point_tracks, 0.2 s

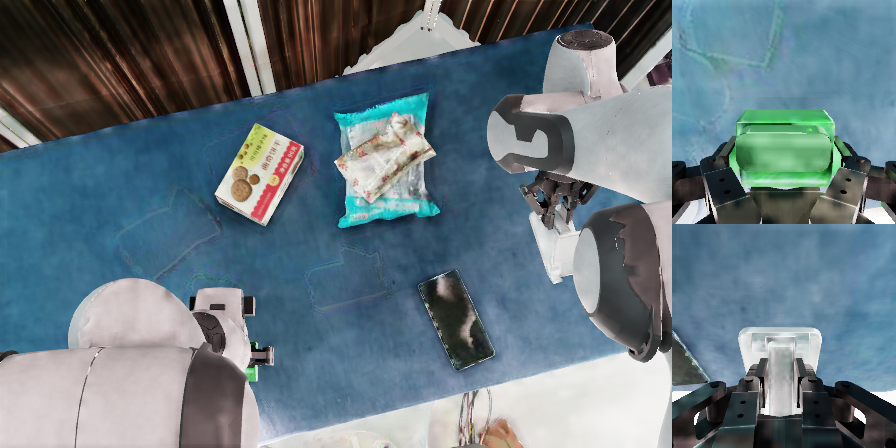R 355 -13 1159, 12 68 72, 97 -23 6, 19. L -161 214 1152, 0 24 97, 100 -1 0, 64. Camera 1245, 0 -24 -97
0: (565.6, 160.3, 1.072)
1: (545.4, 218.8, 1.158)
2: (568.7, 213.2, 1.160)
10: (223.6, 352.6, 1.035)
11: (261.5, 357.5, 1.152)
12: (208.8, 357.9, 1.152)

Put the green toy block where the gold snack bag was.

0: (565.6, 160.4, 1.072)
1: (551.1, 217.5, 1.158)
2: (563.0, 214.6, 1.159)
10: (222.5, 350.9, 1.036)
11: (247.8, 356.0, 1.152)
12: (220.2, 356.3, 1.152)
